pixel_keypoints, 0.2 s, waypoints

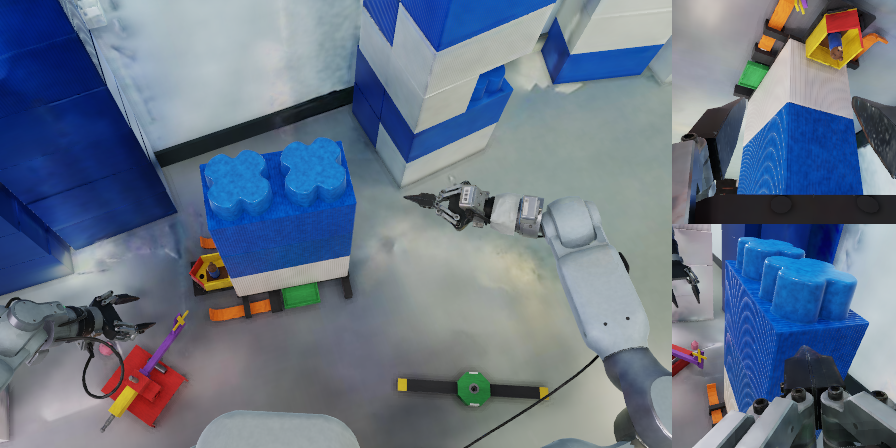R 139 -50 1144, -94 -17 30, 22 -97 13, 0. L -412 188 1281, 48 0 88, -61 -72 34, 69. Camera 1570, 2 -40 -92

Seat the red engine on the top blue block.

R639486497575474490578459490 L261662506294624507318673506
